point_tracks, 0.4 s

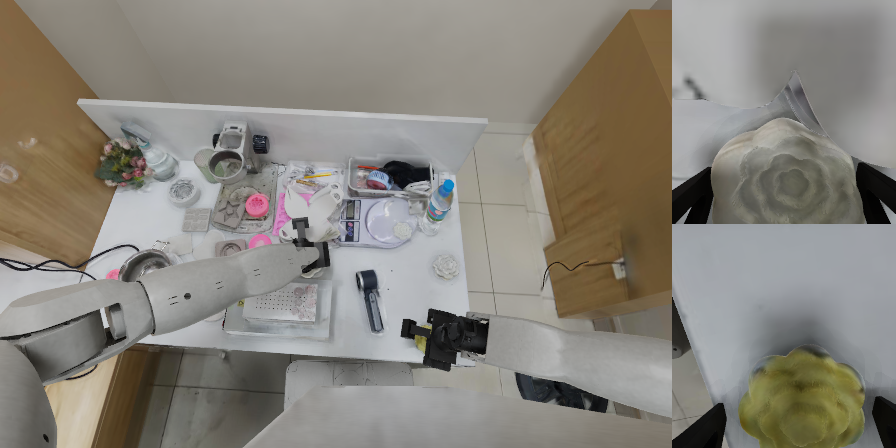R 244 303 865, -15 37 92, 23 -89 39, 89. L -86 96 944, -5 12 99, 99 -12 6, 84. Base. Head 0 66. Camera 935, 1 -40 -92
0: (451.0, 337.8, 0.755)
1: (426.9, 362.1, 0.843)
2: (432.0, 319.3, 0.886)
10: (303.6, 256.9, 0.825)
11: (323.9, 255.4, 0.947)
12: (287.3, 260.1, 0.941)
base: (0.000, 0.000, 0.000)
head: (0.000, 1.157)

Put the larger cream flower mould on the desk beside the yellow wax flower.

0: (451.0, 337.8, 0.755)
1: (426.9, 362.3, 0.843)
2: (432.0, 319.0, 0.886)
10: (303.3, 256.6, 0.815)
11: (317.1, 255.9, 0.936)
12: (294.5, 258.8, 0.933)
head: (0.000, 1.158)
